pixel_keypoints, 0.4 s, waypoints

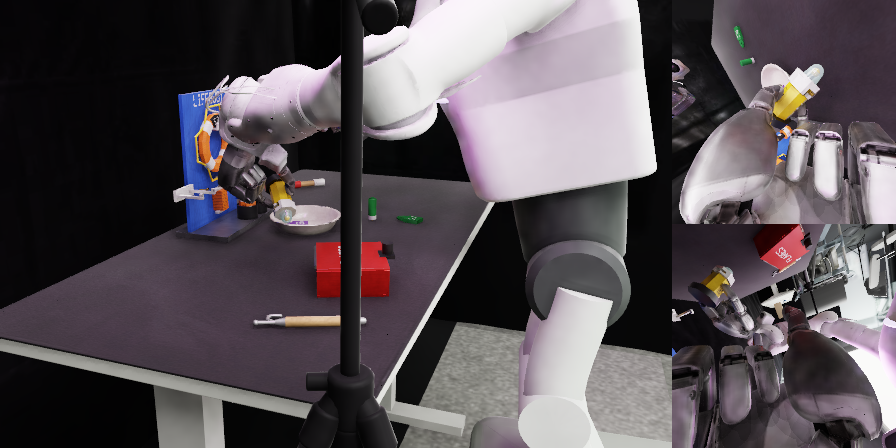R 10 -171 1202, -26 83 -50, 95 32 4, 54, tips -58 -63 198, -53 -129 198, -28 -78 95, -8 -81 90, 11 -88 80. L -105 -49 1186, 59 63 51, -81 50 31, 32, tips -50 79 190, -49 122 192, -28 84 91, -7 86 85, 10 93 75. Camera 391, 0 -96 -28

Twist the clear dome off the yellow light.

R525270507477309516507349522t500500500i500500500 L403414483451446498457434506t500500500m500500500
